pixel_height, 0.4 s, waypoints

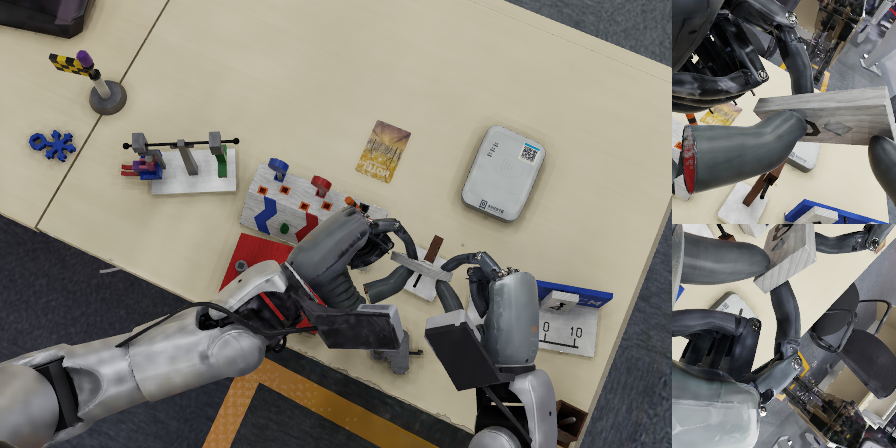R 120 965 222, -78 46 43, 12 -56 82, 3, tips -22 156 33, -9 158 81, -19 121 31, -40 123 35, -59 115 34. L 84 980 240, 87 48 -9, -30 37 -88, 8, tips 45 -121 79, 40 -140 115, 16 -111 61, -1 -116 67, -23 -112 66. Camera 1228, 0 96 28, 100 0 0

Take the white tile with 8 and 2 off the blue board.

R445279262499500500521t479494500i498512503r500500500 L411261248500500500492t500500500
